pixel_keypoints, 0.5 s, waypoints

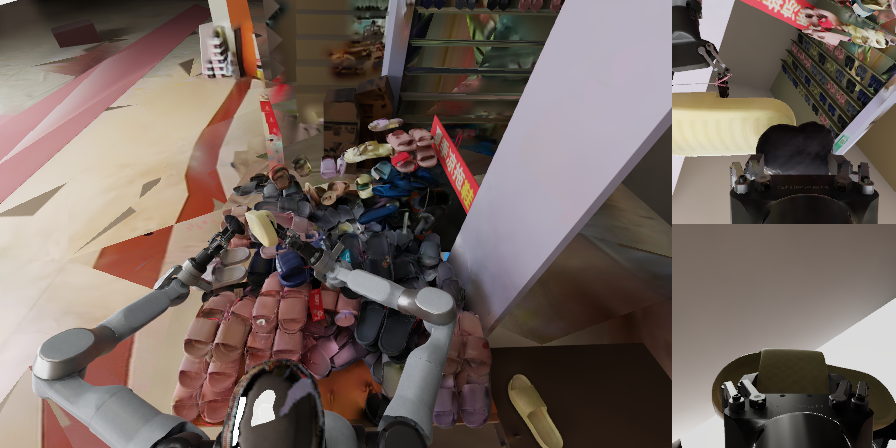R -204 2 967, -74 -58 -32, -23 -24 95, 77. L -350 5 1066, 65 -74 16, -46 -22 86, 72. Camera 1274, 3 -70 -71

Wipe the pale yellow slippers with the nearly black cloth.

R465533500436505515436497488 L385534506407493496411498517
